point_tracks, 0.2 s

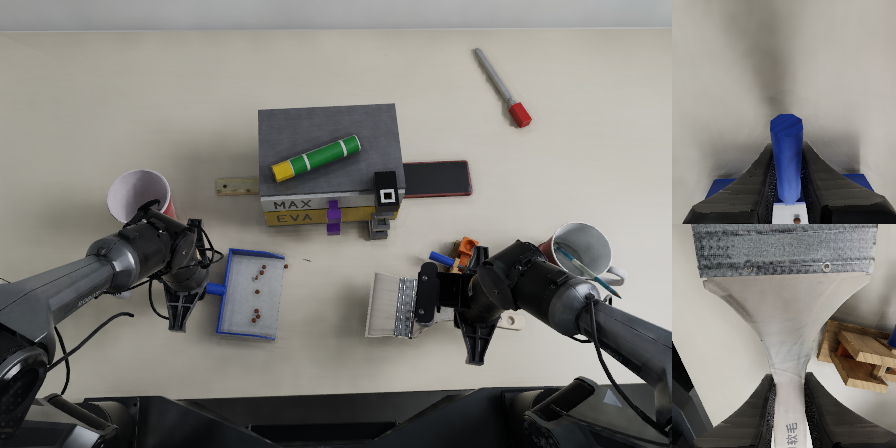R 193 136 794, -2 36 93, 15 -92 36, 21. L -220 96 822, -7 35 93, 8 -93 36, 17. Camera 848, 2 -36 -93
0: (486.8, 295.1, 0.683)
1: (463.2, 327.4, 0.787)
2: (464.8, 300.9, 0.802)
10: (178.8, 264.2, 0.710)
11: (197.2, 274.3, 0.828)
12: (193.1, 297.3, 0.815)

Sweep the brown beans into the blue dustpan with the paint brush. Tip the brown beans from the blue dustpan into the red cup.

0: (494.6, 298.1, 0.682)
1: (469.9, 323.2, 0.790)
2: (470.7, 310.2, 0.797)
10: (178.7, 264.2, 0.710)
11: (196.2, 279.5, 0.825)
12: (194.0, 291.9, 0.818)
